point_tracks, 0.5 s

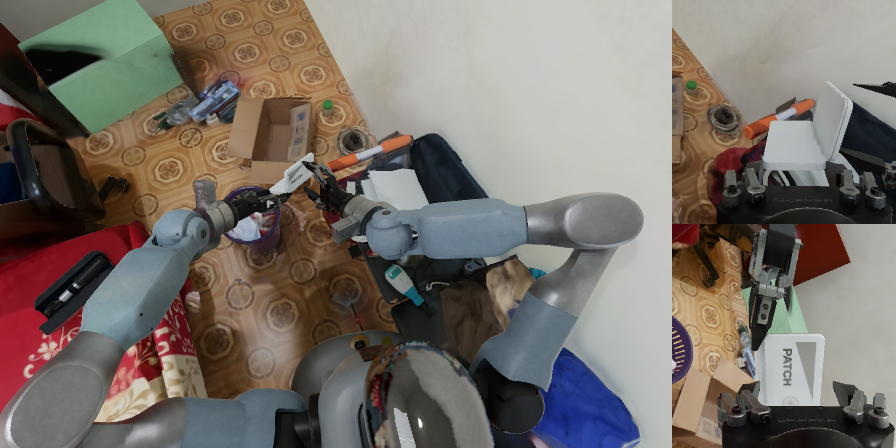R -81 -123 897, -65 -49 58, -1 -76 -65, 77. L -147 -83 926, 55 -34 76, 84 18 -52, 63. Camera 1230, 0 -34 -94
0: (334.6, 196.8, 0.826)
1: (305.6, 191.5, 0.928)
2: (303.1, 159.2, 0.865)
10: (246.6, 206.2, 0.834)
11: (292.5, 194.7, 0.904)
12: (268.8, 190.4, 0.947)

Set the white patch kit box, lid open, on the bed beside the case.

0: (336.7, 198.3, 0.820)
1: (307.5, 192.9, 0.922)
2: (304.8, 160.1, 0.858)
10: (225.1, 223.9, 0.841)
11: (267.9, 207.2, 0.919)
12: (247.7, 203.9, 0.951)
